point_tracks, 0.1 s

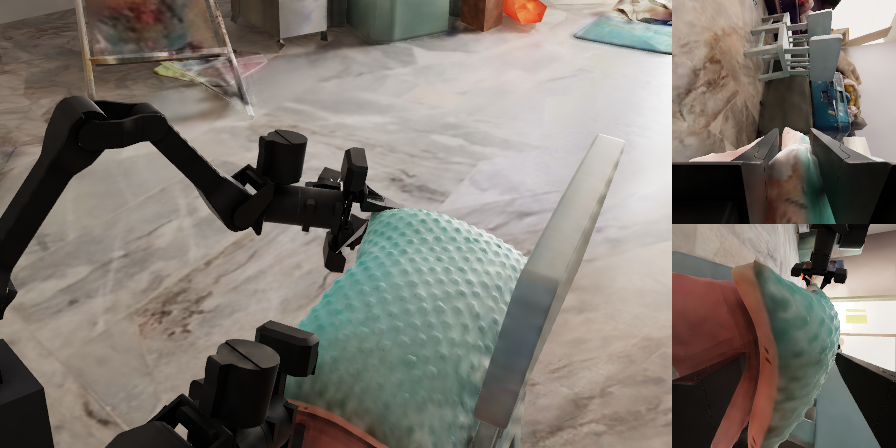R -34 182 1067, 38 -16 91, 16 -96 -24, 82. L 85 -10 1442, 98 11 17, 19 -81 -55, 27. Camera 791, 0 -88 -47
0: (253.2, 432.2, 0.958)
1: (296.9, 435.8, 1.080)
2: (311.8, 349.1, 1.055)
10: (313.4, 208.0, 1.422)
11: (397.8, 204.0, 1.429)
12: (390.6, 230.6, 1.455)

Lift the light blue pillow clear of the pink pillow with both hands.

0: (256.2, 428.8, 0.959)
1: (300.1, 424.6, 1.080)
2: (314.0, 346.7, 1.054)
10: (315.1, 204.7, 1.413)
11: (400.2, 203.6, 1.419)
12: (392.3, 229.6, 1.446)
